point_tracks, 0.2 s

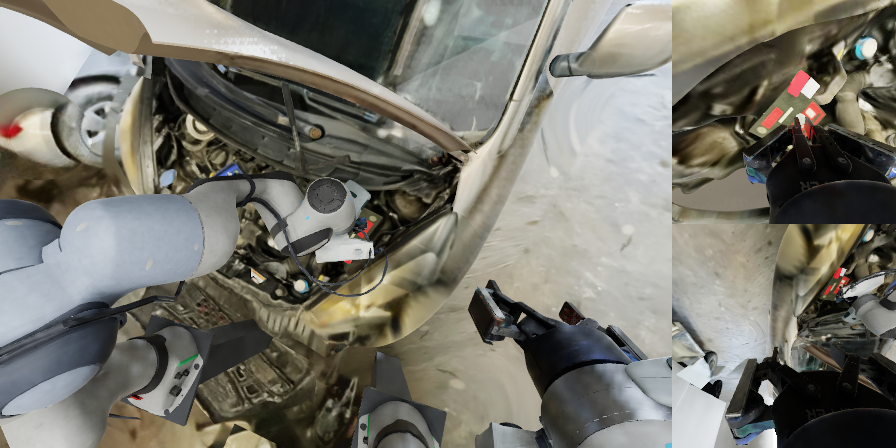R 239 92 388, 23 -28 93, -95 -27 15, 88. L 26 21 879, 12 21 97, -99 11 10, 15. Camera 1631, -13 -21 -97
0: (572.4, 363.6, 0.276)
1: (571.0, 309.9, 0.380)
2: (482.0, 284.2, 0.396)
10: (340.3, 222.1, 0.762)
11: (338.9, 231.9, 0.881)
12: (351.0, 230.6, 0.877)

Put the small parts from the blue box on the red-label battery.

10: (353.6, 218.2, 0.775)
11: (353.1, 227.8, 0.892)
12: (360.0, 227.1, 0.890)
